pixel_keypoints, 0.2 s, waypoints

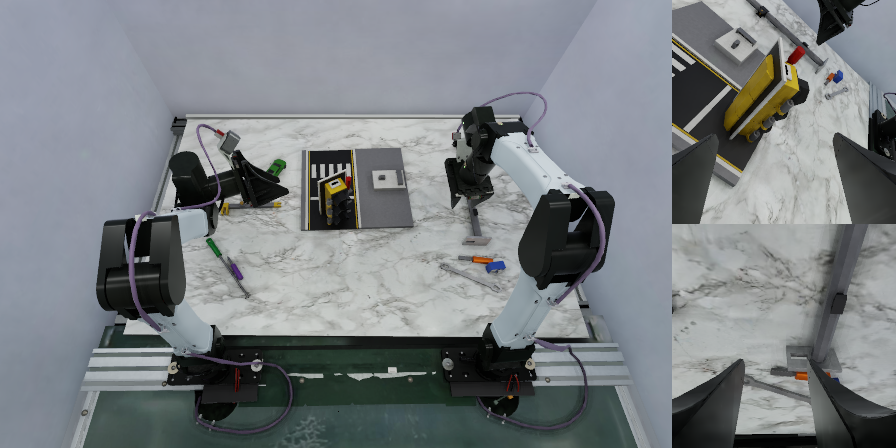R 321 -53 880, 5 32 95, 99 -11 -1, 45. L -133 -92 810, 91 -33 23, 35 36 -86, 85. Camera 840, 0 -49 -87

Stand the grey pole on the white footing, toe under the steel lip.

R655417521628465505649463507 L393465500448451496439432504
